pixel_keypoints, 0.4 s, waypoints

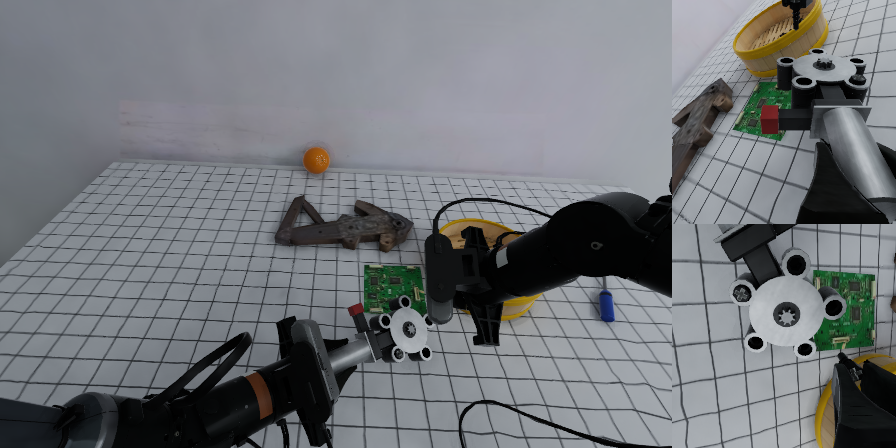R 157 101 438, -24 42 88, 8 -89 45, 11. L 10 184 423, 72 -5 69, 34 90 -29, 29. Camera 512, 4 -73 -68

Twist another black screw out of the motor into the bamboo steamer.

R694501679644562643651552626 L431753504508709514503687494
